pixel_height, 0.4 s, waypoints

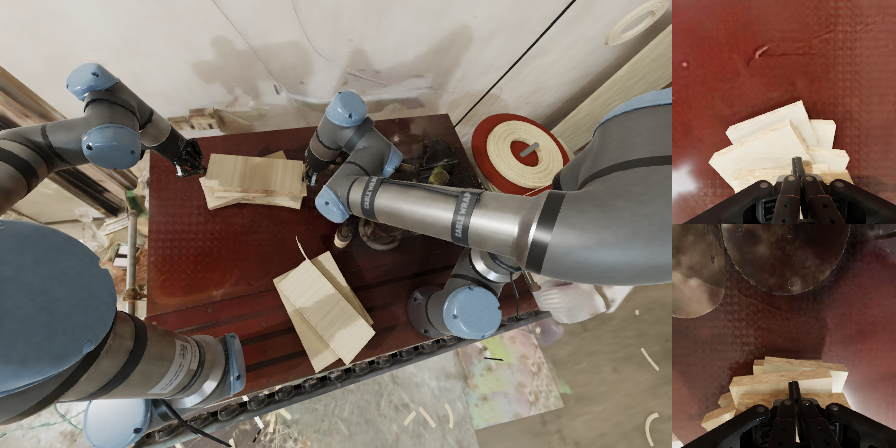R -21 671 381, -29 96 0, -2 -1 -100, 0. L -325 673 389, 28 96 -1, 1 0 100, 0. Camera 776, 10 94 33, 99 -11 0

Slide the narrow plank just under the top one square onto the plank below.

R307177107500495501499 L208174102500495499500
